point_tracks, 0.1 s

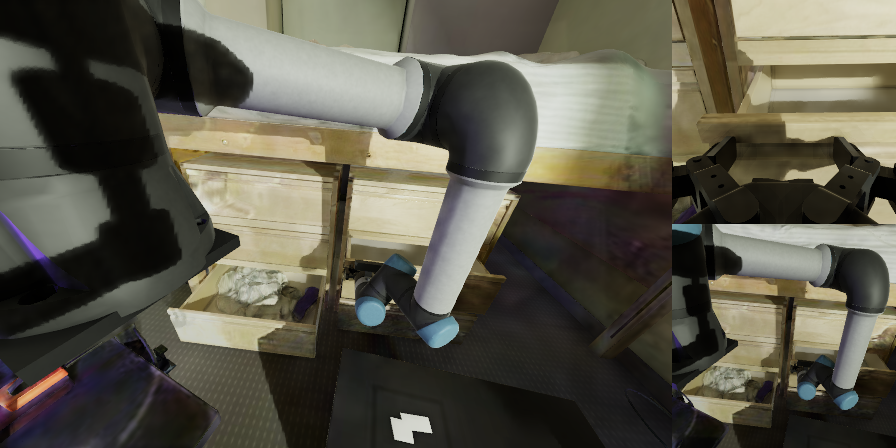R 107 170 828, 7 -19 98, 99 12 -5, 85. Camera -172, 7 -87 -48
0: (365.8, 282.0, 0.711)
1: (350.2, 266.2, 0.831)
2: (377.3, 269.7, 0.826)

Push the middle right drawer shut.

0: (366.4, 278.7, 0.724)
1: (351.0, 263.3, 0.843)
2: (377.7, 266.6, 0.838)
